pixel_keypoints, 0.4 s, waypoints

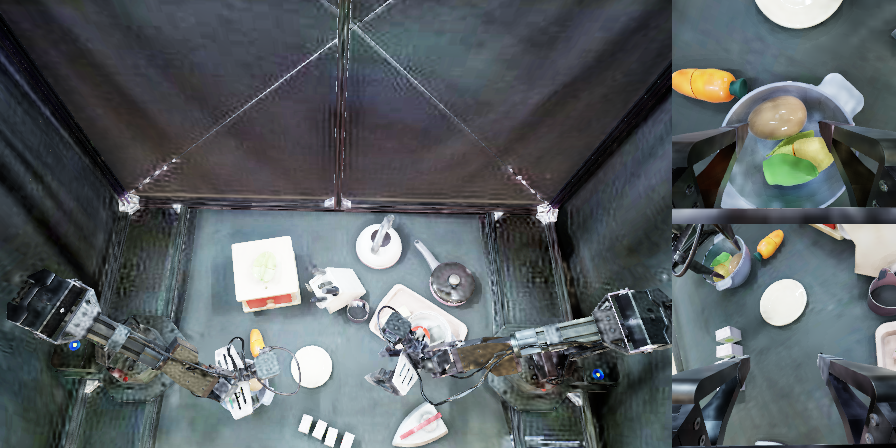R 94 307 1064, -69 26 68, 48 -54 69, 60. L -201 365 1138, 23 29 93, 37 86 -36, 60. Camera 1238, 1 -44 -90

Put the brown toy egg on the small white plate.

R588705500535731500551690500 L394733513420757513410708512
